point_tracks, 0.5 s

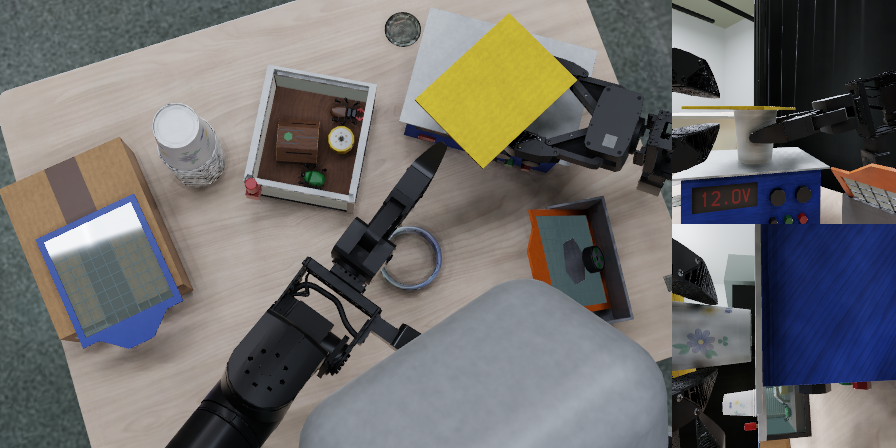R 191 -151 1132, -90 -32 31, -37 91 -15, 64. L 113 -78 1081, 60 -79 13, 0 16 99, 24. Camera 1233, 0 -16 -99
0: (597.4, 124.7, 1.095)
1: (509.9, 64.1, 1.138)
2: (485.1, 127.9, 1.125)
10: (373.1, 238.8, 1.066)
11: (434.4, 159.1, 1.103)
12: (438.6, 149.9, 1.059)

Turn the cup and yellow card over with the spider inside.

0: (596.8, 125.2, 1.098)
1: (508.9, 66.7, 1.141)
2: (485.5, 127.1, 1.129)
10: (368.0, 245.7, 1.068)
11: (429.1, 164.6, 1.102)
12: (430.5, 155.6, 1.063)
